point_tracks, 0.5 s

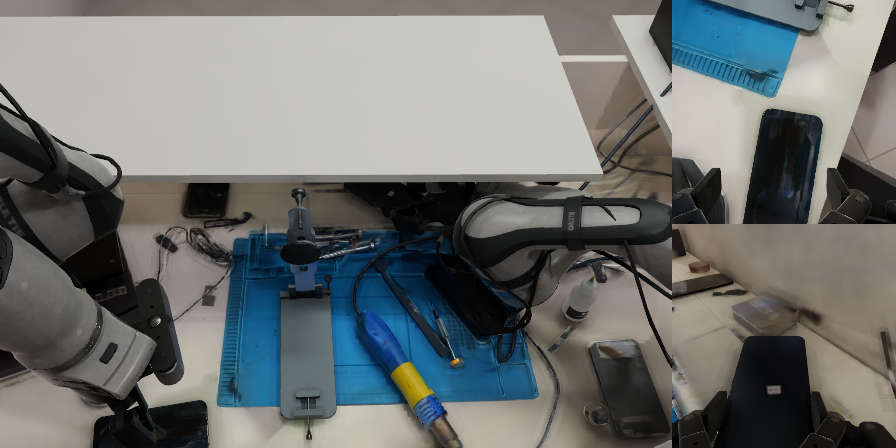R 108 -45 1096, -68 -13 72, 64 -59 49, 73. L -234 230 799, 20 57 80, 34 72 -60, 87. Camera 838, 0 -64 -77
0: (454.1, 205.2, 1.009)
1: (382.0, 213.7, 1.073)
2: (413.5, 183.0, 1.119)
10: (105.9, 368.6, 0.703)
11: (159.3, 444.1, 0.767)
12: (145.2, 368.8, 0.831)

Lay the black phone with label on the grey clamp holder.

0: (455.2, 204.0, 1.005)
1: (389.6, 205.4, 1.079)
2: (407.7, 187.8, 1.105)
10: (105.9, 368.6, 0.703)
11: (159.3, 443.9, 0.767)
12: (145.3, 369.1, 0.831)
